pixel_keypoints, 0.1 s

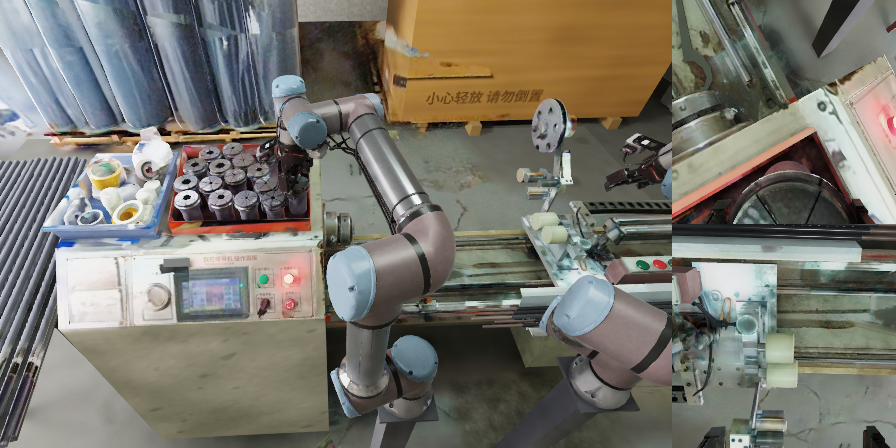R 799 -105 1091, -2 27 96, -100 5 -3, 87. L -108 -99 1114, 0 71 71, -45 63 -63, 76. Camera 1288, 0 -70 -71

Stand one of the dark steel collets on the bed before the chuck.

L458385486457447499467431476
